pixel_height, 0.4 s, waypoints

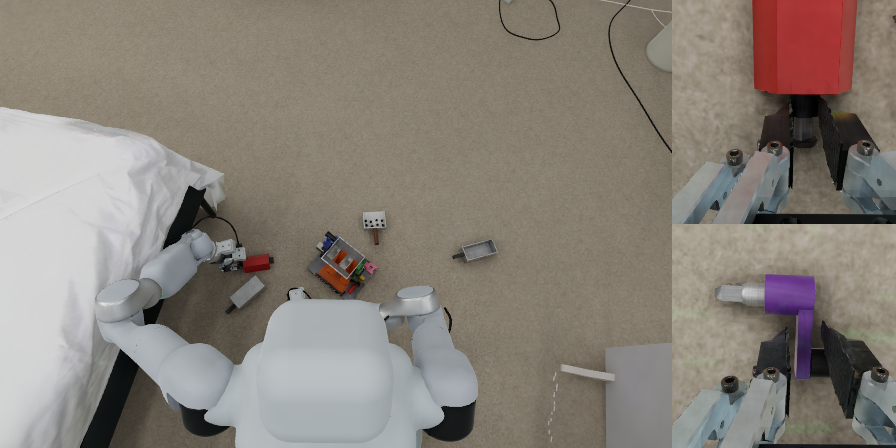R -120 1481 223, -6 95 32, 98 -1 21, 23. L -357 1478 374, 26 96 4, 16 0 -99, 18. Camera 1495, 0 94 34, 100 0 0

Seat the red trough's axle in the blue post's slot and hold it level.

R303305014500500500501 L240264024500500500487
